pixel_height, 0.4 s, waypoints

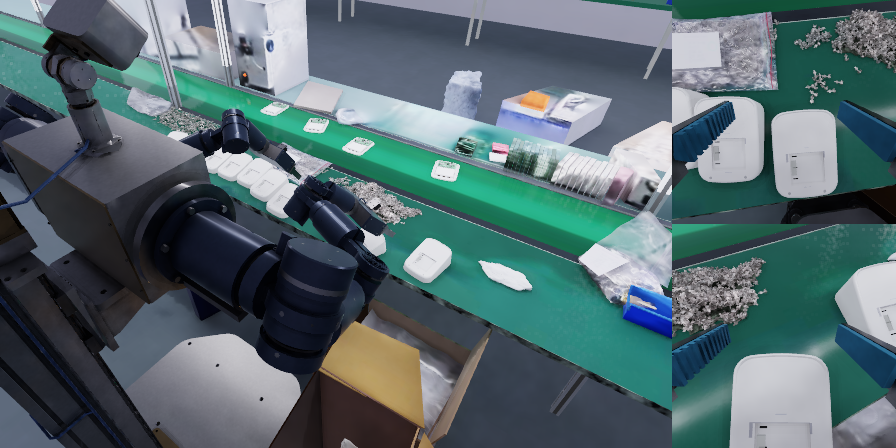R 138 782 921, 61 71 36, 50 0 -86, 92. L -161 747 1158, 39 82 42, 74 0 -67, 92. Camera 856, 0 65 76, 100 0 0

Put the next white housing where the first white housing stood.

R382227063500500500500 L288171110500500500500
